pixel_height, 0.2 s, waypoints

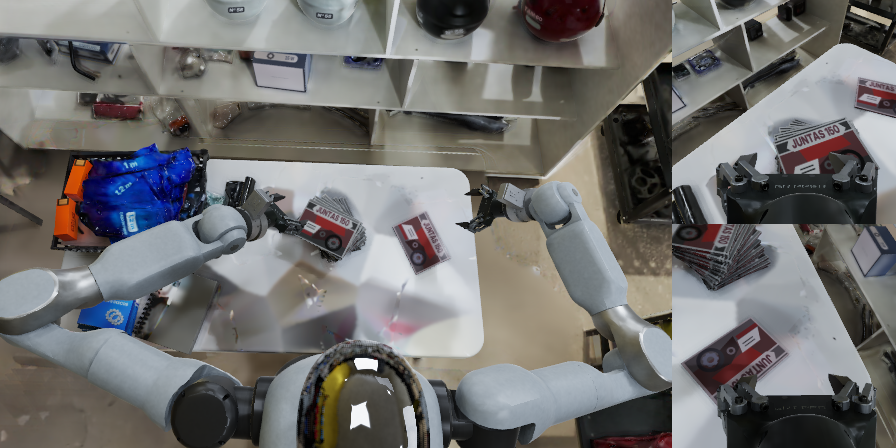R 360 1195 472, -45 84 30, 34 -15 93, 85. L -88 1127 444, 45 76 47, 69 4 -72, 86. Camera 1333, 1 94 34, 100 -1 0

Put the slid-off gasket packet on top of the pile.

R459210136498490497499 L309214196498506502496
